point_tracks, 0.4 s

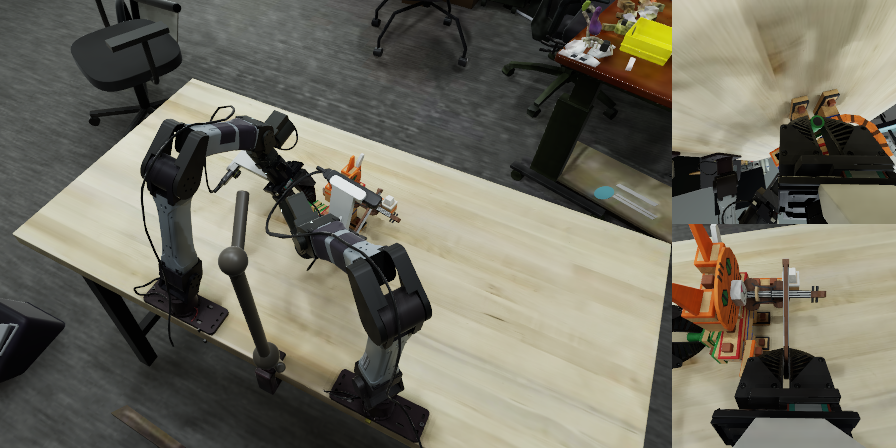R 42 25 1204, 47 -8 88, 79 47 -38, 8. L -73 -50 1326, 53 62 58, 59 -76 28, 18. Camera 1064, 0 -63 -78
0: (329.2, 240.1, 1.098)
1: (349.2, 231.9, 1.209)
2: (358.8, 237.6, 1.199)
10: (279.4, 172.4, 1.257)
11: (311.7, 198.9, 1.331)
12: (302.8, 210.0, 1.320)

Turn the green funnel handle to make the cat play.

0: (326.9, 238.5, 1.101)
1: (347.4, 230.4, 1.212)
2: (354.3, 234.6, 1.205)
10: (279.5, 172.4, 1.257)
11: (311.1, 199.7, 1.330)
12: (303.4, 209.2, 1.321)
